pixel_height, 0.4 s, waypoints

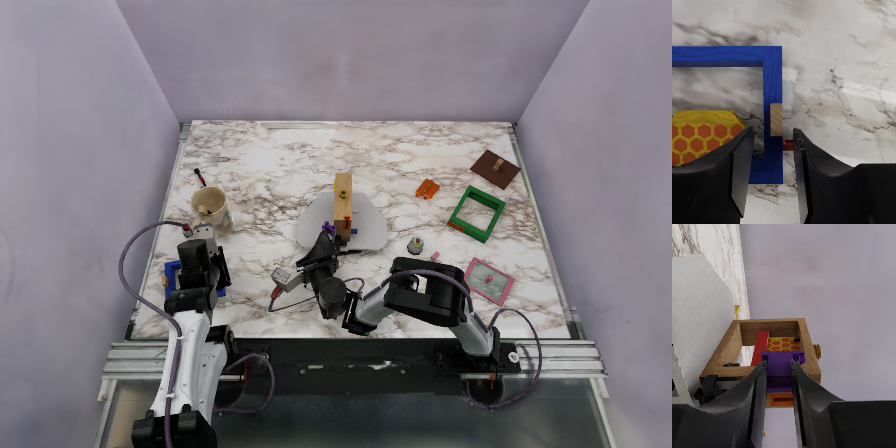R -30 832 434, -34 -1 94, 0 -100 -1, 20. L -301 894 364, -17 70 69, 97 0 25, 31. Camera 951, 1 87 50, 100 -1 0

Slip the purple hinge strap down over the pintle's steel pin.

R322240106500500500480 L216273057500500500501
